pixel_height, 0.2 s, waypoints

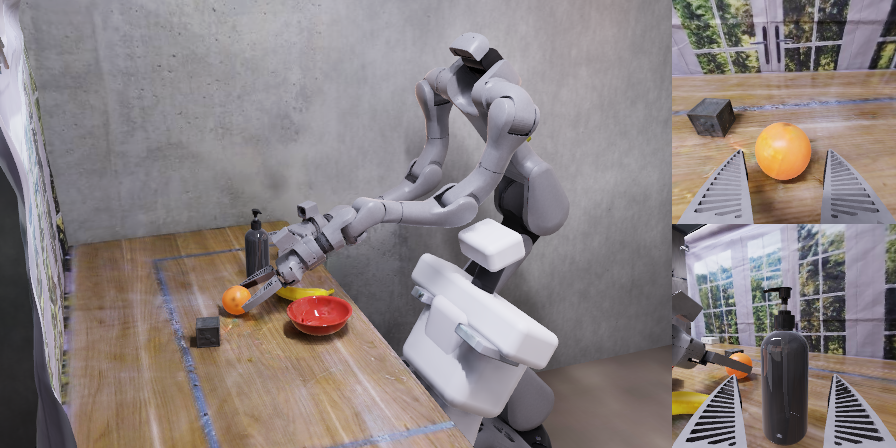R -207 754 1862, -69 1 -72, -72 0 69, 118. L -241 796 1619, -83 52 -20, -24 0 97, 105. Camera 838, 0 34 94, 100 0 0

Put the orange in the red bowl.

R280236104500500499501 L237299038500500501501
